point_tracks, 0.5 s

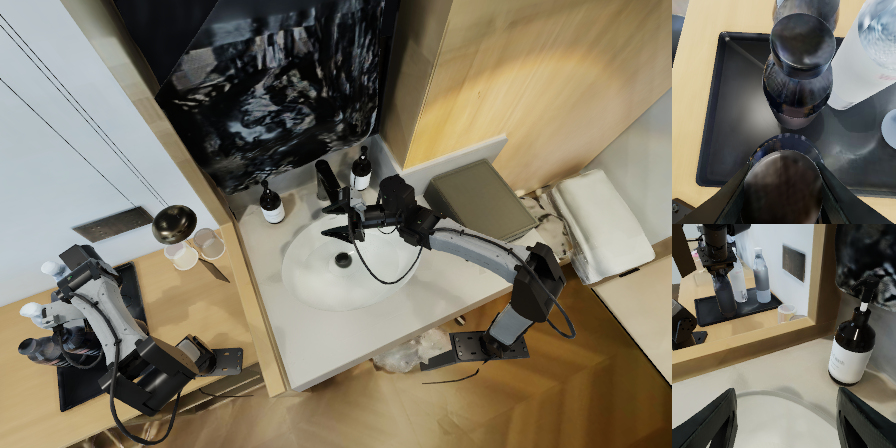R -22 -6 809, -97 10 20, 0 -88 47, 60. L -578 240 794, -52 64 57, -50 -77 40, 35. Camera 889, 0 -46 -89
0: (375.7, 216.3, 0.785)
1: (327.0, 236.1, 0.790)
2: (327.4, 207.6, 0.827)
10: (103.1, 297.8, 0.725)
11: (95.3, 313.0, 0.805)
12: (100.1, 333.1, 0.783)

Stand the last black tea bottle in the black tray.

0: (375.8, 216.2, 0.784)
1: (327.0, 236.1, 0.789)
2: (327.4, 207.7, 0.827)
10: (102.9, 298.3, 0.720)
11: (94.9, 319.9, 0.791)
12: (96.8, 327.2, 0.783)
